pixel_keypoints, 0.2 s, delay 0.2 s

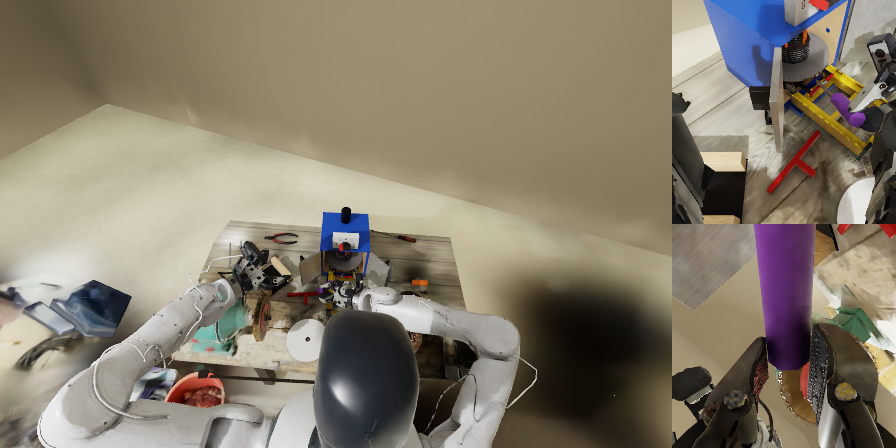R -49 239 1061, -81 -8 58, 2 99 16, 24. L -185 133 947, 70 -34 63, 69 56 -46, 99. Camera 1106, 2 -65 -76

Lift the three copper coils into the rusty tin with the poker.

R523625468491617461492625457 L410587500456580498432544502
